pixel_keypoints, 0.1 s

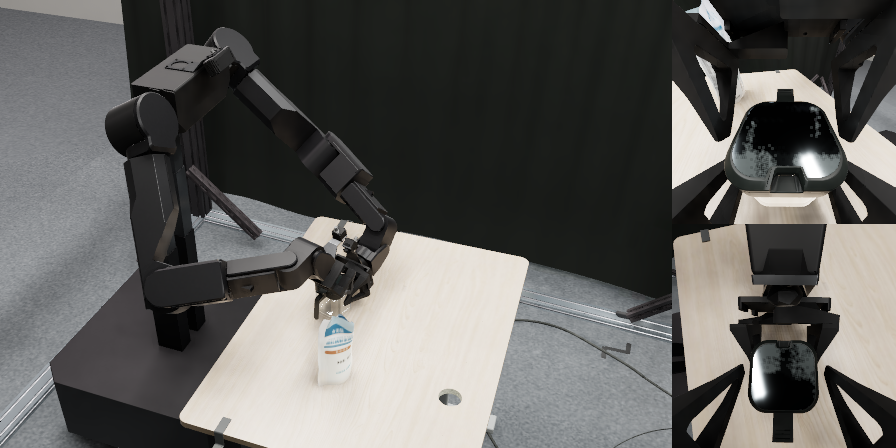R -6 136 1794, 34 42 84, 80 34 -49, 91. L -5 168 1821, -58 65 -50, -80 -34 49, 73. Camera 1214, 0 -83 -56

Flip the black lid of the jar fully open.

R479557500480574499515599501 L526554500490599495507611505
